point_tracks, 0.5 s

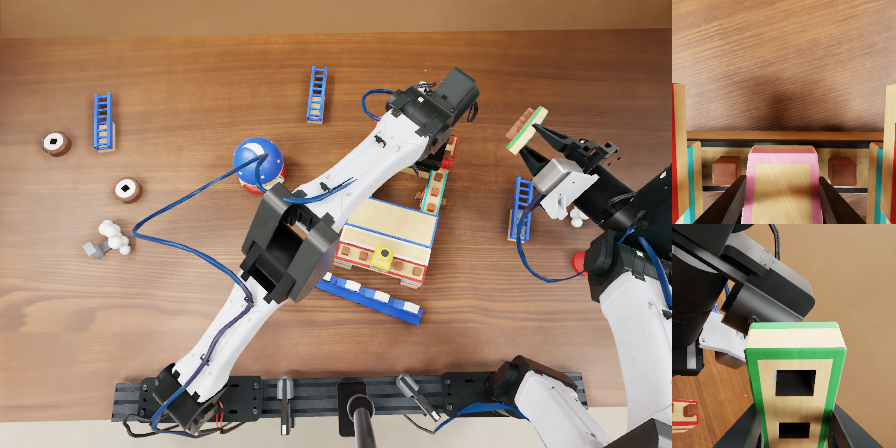R 267 -119 576, -60 -72 35, 41 -66 -63, 31. L 140 -135 793, 8 -2 100, 96 27 -8, 31. Camera 780, 0 -30 -95
0: (602.1, 197.7, 0.534)
1: (517.2, 151.5, 0.592)
2: (543.4, 122.2, 0.560)
10: (416.8, 141.7, 0.673)
11: (423.0, 156.3, 0.791)
12: (397.0, 149.3, 0.795)

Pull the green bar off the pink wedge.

0: (602.1, 197.6, 0.534)
1: (524.8, 142.8, 0.582)
2: (535.0, 131.4, 0.569)
10: (415.3, 145.3, 0.680)
11: (413.3, 157.9, 0.799)
12: (403.2, 155.1, 0.801)
